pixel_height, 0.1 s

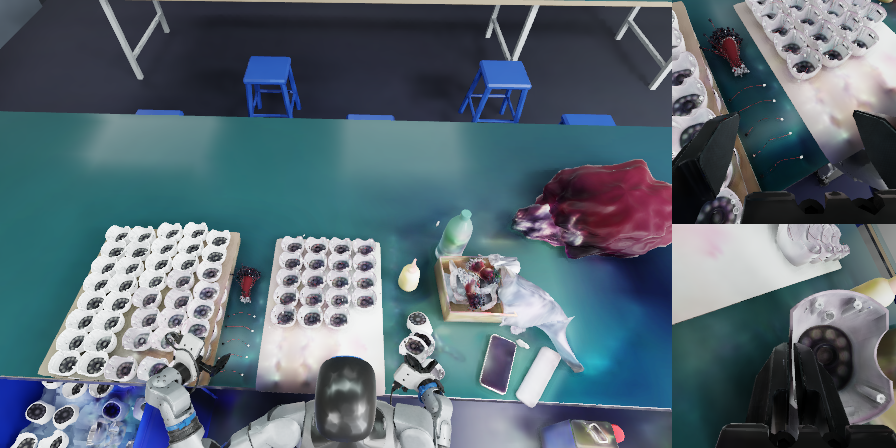R 197 1127 318, -31 43 85, 54 -65 53, 4. L -321 974 297, 42 58 70, 87 -4 -49, 82. Camera 1184, -1 82 57, 100 1 0

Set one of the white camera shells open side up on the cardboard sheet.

R409353086501500500496
